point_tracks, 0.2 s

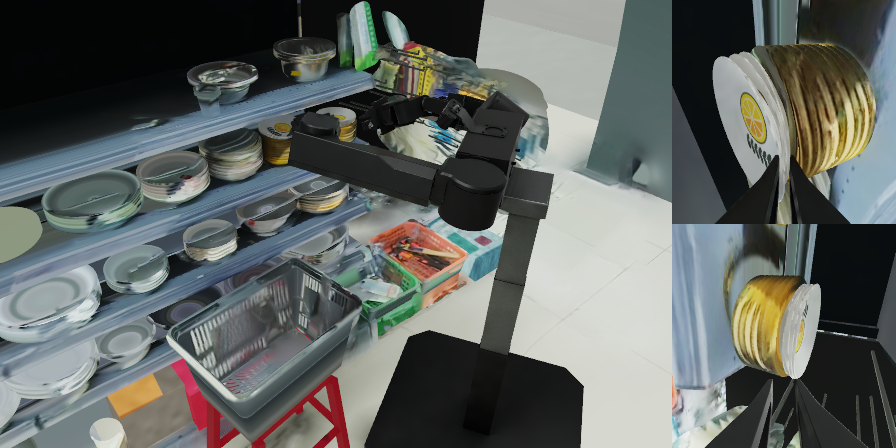R 88 -328 1793, -69 1 73, -32 -91 -28, 18. L -135 -263 1707, -65 3 76, 30 93 22, 7. Camera 844, 0 -83 -56
0: (392.7, 114.4, 1.706)
1: (365.7, 125.8, 1.798)
2: (362.0, 114.4, 1.788)
10: (316.0, 130.4, 1.615)
11: (292.5, 141.0, 1.709)
12: (289.6, 132.3, 1.704)

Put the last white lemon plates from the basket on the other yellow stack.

0: (395.5, 113.6, 1.701)
1: (368.4, 124.8, 1.794)
2: (364.7, 113.3, 1.783)
10: (315.6, 129.4, 1.617)
11: (292.2, 139.6, 1.710)
12: (290.0, 133.2, 1.706)
